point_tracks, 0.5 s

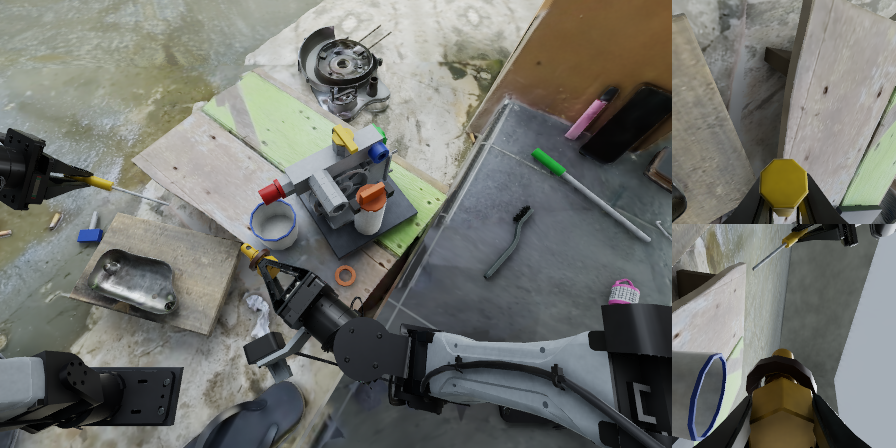R -90 65 442, -76 -54 35, -17 -36 -92, 28. L -423 -76 520, 32 1 95, 36 -92 -11, 15. Camera 692, 0 -39 -92
0: (336.9, 326.4, 0.399)
1: (277.5, 274.1, 0.464)
2: (265.3, 266.5, 0.420)
10: (-20.1, 164.5, 0.406)
11: (83.7, 168.0, 0.518)
12: (77.9, 188.2, 0.522)

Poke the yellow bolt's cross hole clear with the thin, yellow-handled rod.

0: (253.8, 305.7, 0.450)
1: (189.7, 282.6, 0.490)
2: (183.9, 276.8, 0.474)
10: (-33.7, 159.0, 0.395)
11: (71.8, 160.7, 0.508)
12: (69.2, 172.2, 0.512)
